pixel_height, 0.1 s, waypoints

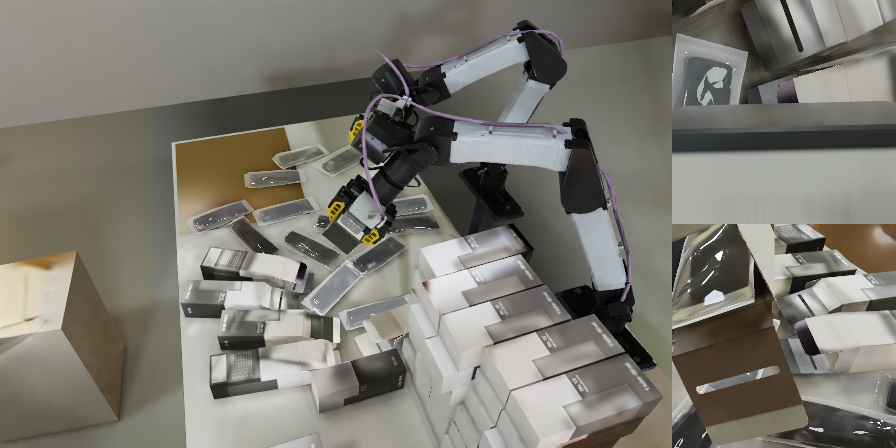R 88 640 934, -46 28 -84, -89 -19 42, 94. L 24 659 706, -59 80 -12, -77 -52 36, 63. Camera 859, 0 68 74, 100 0 0

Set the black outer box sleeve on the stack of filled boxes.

R373153218500501500501 L348227200501500500498
